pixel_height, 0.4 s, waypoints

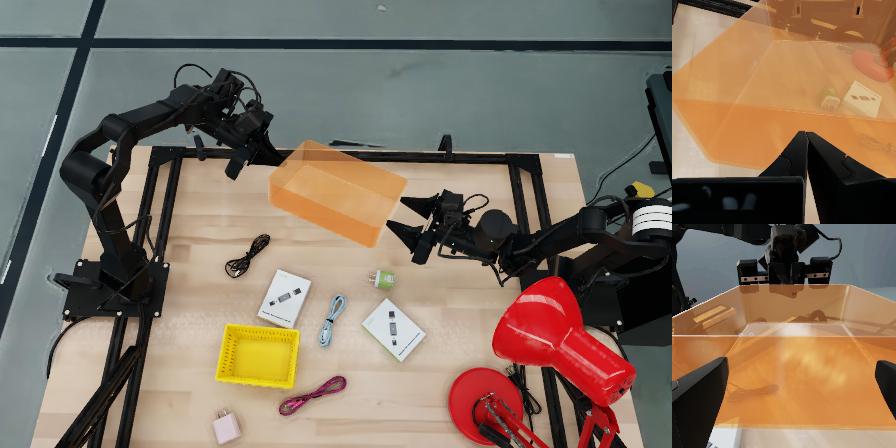R 135 856 433, -90 2 44, 42 38 82, 79. L -114 857 552, 85 38 -36, -23 -35 -91, 0. Camera 1031, 1 90 43, 100 -1 0

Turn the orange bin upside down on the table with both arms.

R399211179497500503501 L282164179496501499500
